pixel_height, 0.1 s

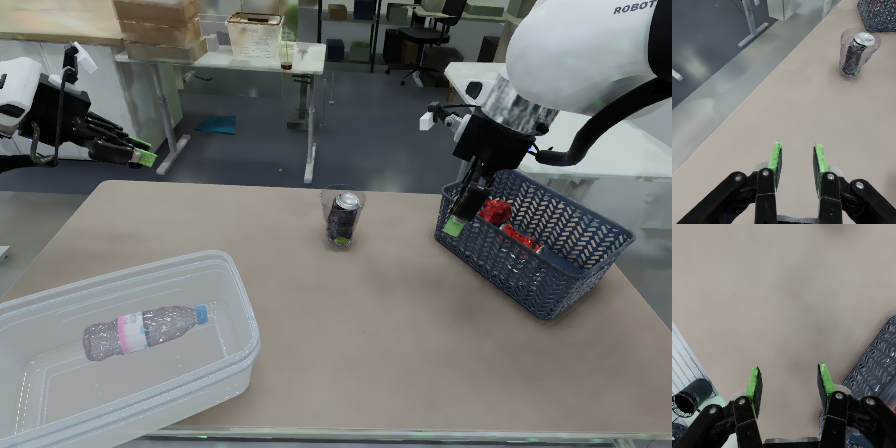R 213 362 478, -21 98 -2, 39 10 92, 56. L -310 333 585, 68 60 43, 54 0 -84, 34. Camera 552, 4 62 78, 100 -6 0

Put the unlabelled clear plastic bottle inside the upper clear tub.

R474218190496507502501 L144153220500500500499
